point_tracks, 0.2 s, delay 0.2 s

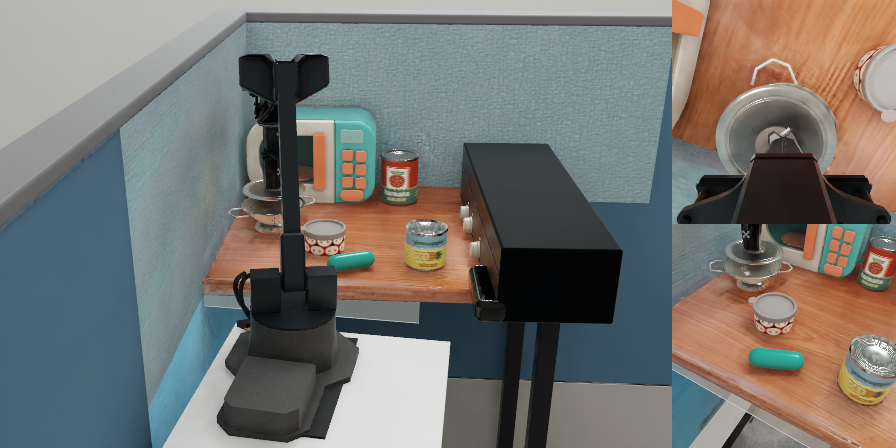R -103 -69 1323, -1 92 38, 31 37 -88, 2. Camera 512, 0 -93 -37
0: (270.9, 109.1, 1.277)
1: (271.0, 179.2, 1.332)
2: (274.3, 183.6, 1.313)

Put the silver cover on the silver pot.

0: (269.2, 115.6, 1.281)
1: (269.4, 186.2, 1.333)
2: (272.3, 189.9, 1.315)
